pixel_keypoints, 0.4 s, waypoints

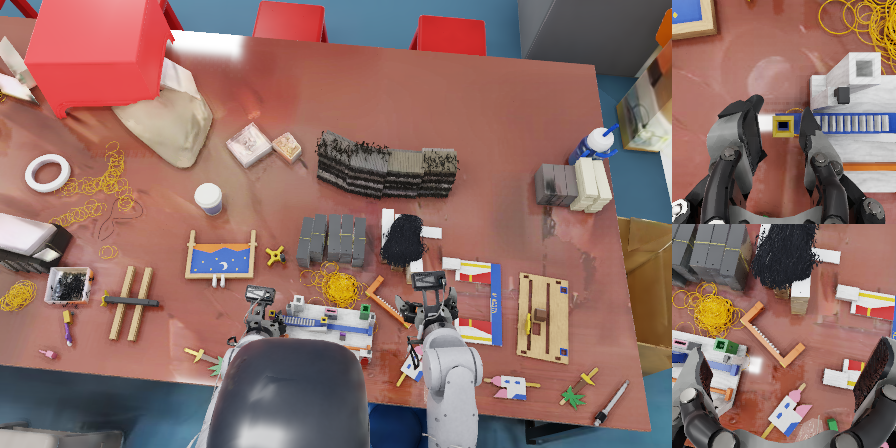R 202 163 1211, -8 -46 88, 100 -7 5, 121. L -165 233 1357, 9 -32 94, 99 11 -5, 28. Camera 1396, 1 -44 -90

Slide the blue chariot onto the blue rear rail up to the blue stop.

L421680470436645474429643473
